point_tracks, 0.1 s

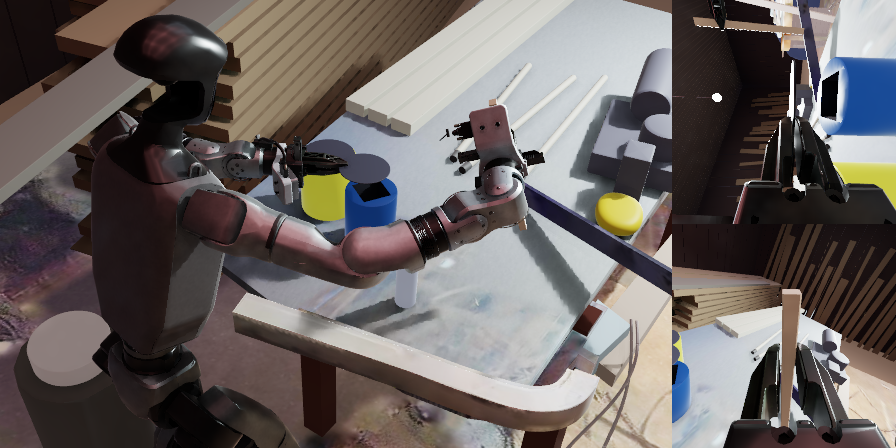R 237 -137 1162, 12 -63 76, 94 -17 -29, 11. L 10 -97 1341, 100 7 -5, -2 77 64, 2. Camera 957, 0 -76 -65
0: (502.4, 178.8, 1.070)
1: (488.8, 132.1, 1.166)
2: (510.1, 127.8, 1.157)
10: (270.6, 161.1, 1.347)
11: (341.5, 171.1, 1.348)
12: (341.9, 160.6, 1.334)

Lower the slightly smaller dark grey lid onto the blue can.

0: (502.3, 178.7, 1.070)
1: (492.4, 131.2, 1.165)
2: (506.2, 128.5, 1.159)
10: (274.1, 159.5, 1.344)
11: (345.4, 167.9, 1.342)
12: (345.5, 158.1, 1.329)
